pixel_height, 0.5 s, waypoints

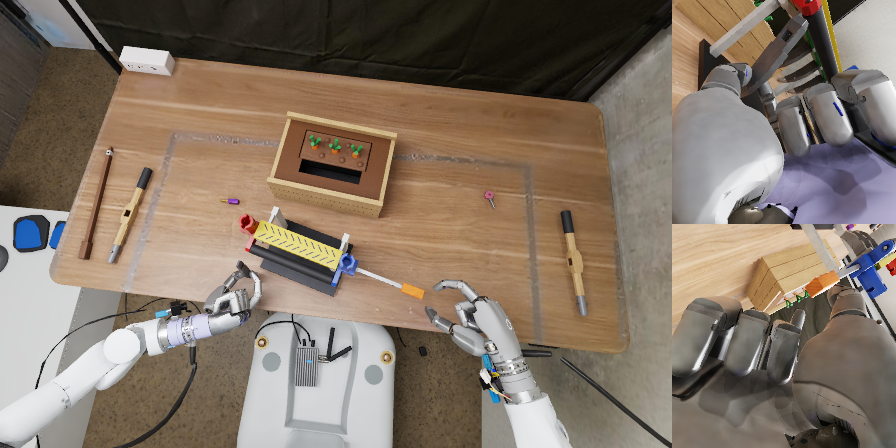R 194 701 37, -78 52 35, -44 -5 -90, 34, tips -65 -138 231, -60 -181 231, -30 -142 132, -10 -145 128, 10 -152 121. L -202 804 107, 29 -4 95, 93 -20 -30, 6, tips -50 165 210, -50 180 213, -24 158 120, -4 160 116, 15 166 107. Camera 882, 0 96 27, 100 0 0

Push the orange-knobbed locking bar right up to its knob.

R434300181500500500503t500500500i500500500r500500500l500500500 L262280080511520514494r500500500
